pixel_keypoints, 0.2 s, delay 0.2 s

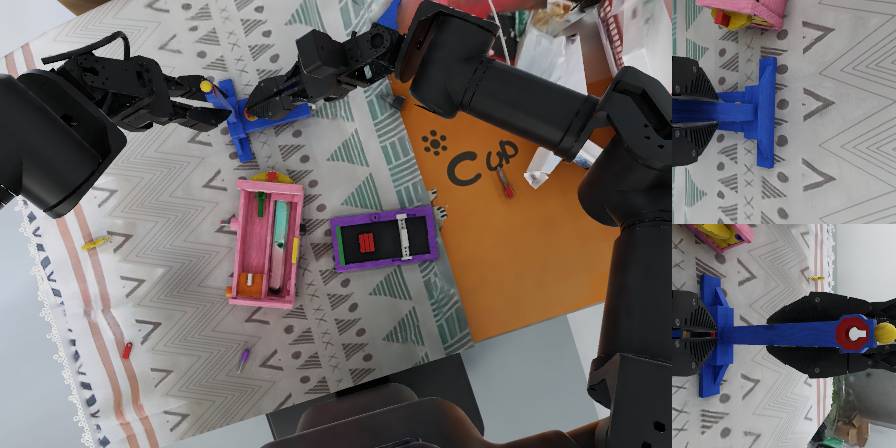R -136 -199 752, -82 23 52, -27 -96 0, 5. L -185 -185 692, 48 -13 87, -27 -96 0, 20. Camera 808, 1 1 -100

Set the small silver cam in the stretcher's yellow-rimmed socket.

R476288512423336510420320510 L320311500382315500384334500
